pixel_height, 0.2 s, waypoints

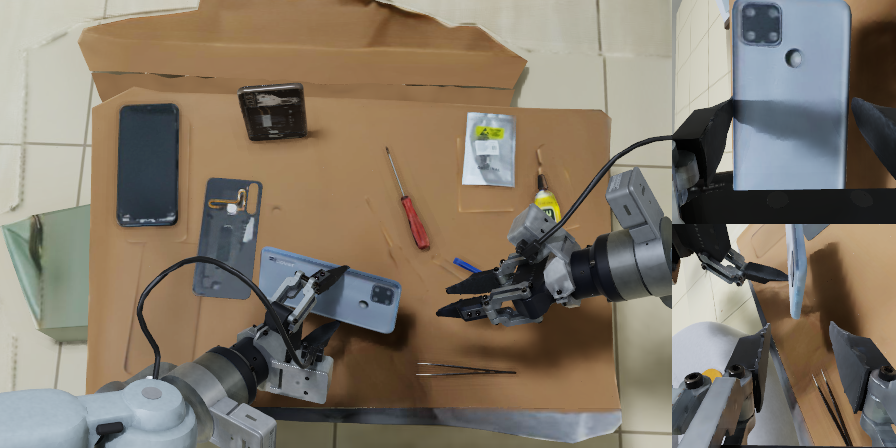R 124 1082 251, -82 57 -6, 35 57 74, 36. L 3 1126 265, 61 53 59, -9 78 -61, 74. Camera 1224, 0 95 30, 100 0 0

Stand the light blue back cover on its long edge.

R451301142500500500499 L346294101504505501483
